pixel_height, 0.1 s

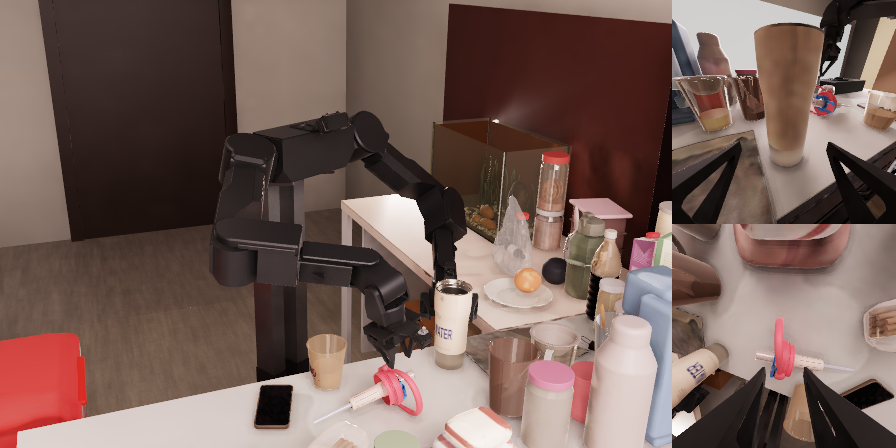R 127 744 1247, 19 98 11, -78 22 -58, 43. L 284 811 1556, -7 0 -100, -100 0 7, 99. Base. Camera 896, 0 34 94, 100 0 0

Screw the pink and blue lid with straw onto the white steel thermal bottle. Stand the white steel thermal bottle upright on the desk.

R399357152500500500499 L451316085500500500501 B500500500
